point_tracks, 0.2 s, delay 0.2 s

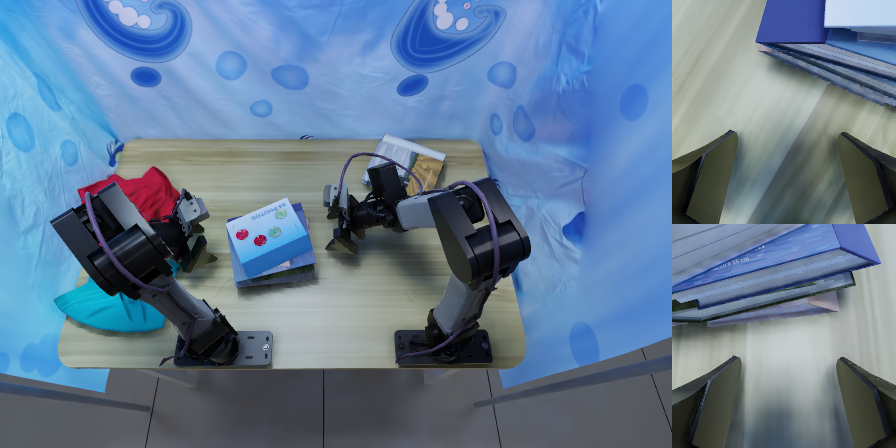R -14 18 945, -89 19 42, 2 -89 45, 78. L -305 44 930, 68 -3 73, 50 75 -43, 83. Camera 880, 0 -47 -88
0: (376.9, 221.4, 0.894)
1: (329.6, 250.3, 0.922)
2: (330.7, 213.3, 0.967)
10: (154.2, 246.5, 0.843)
11: (214.3, 260.0, 0.908)
12: (198.7, 226.0, 0.952)

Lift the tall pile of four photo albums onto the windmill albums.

0: (373.2, 228.4, 0.897)
1: (326.8, 259.8, 0.916)
2: (323.9, 222.0, 0.958)
10: (158.7, 252.2, 0.847)
11: (219.7, 262.0, 0.906)
12: (204.0, 228.1, 0.950)
